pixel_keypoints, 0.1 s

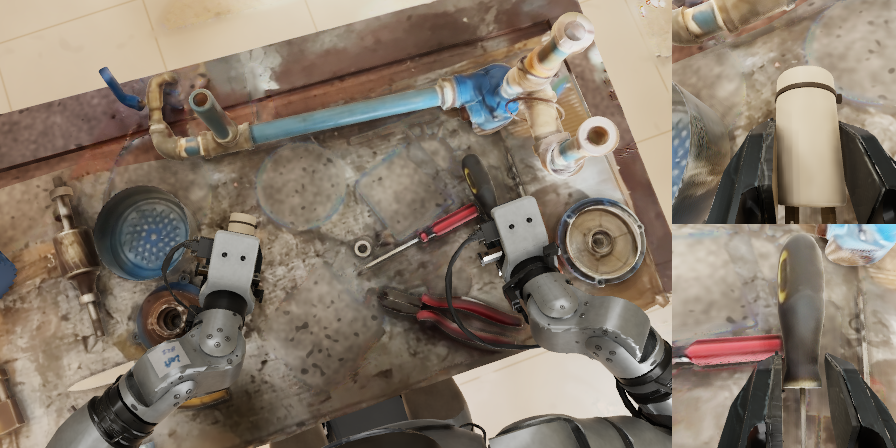R 204 -8 723, -17 -61 78, 93 -36 -8, 22. L -123 22 722, 2 -67 74, 97 19 14, 33. Camera 761, 0 -20 -98

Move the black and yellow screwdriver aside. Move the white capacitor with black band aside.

R692579503640492502654482504 L384641497414533494398527501
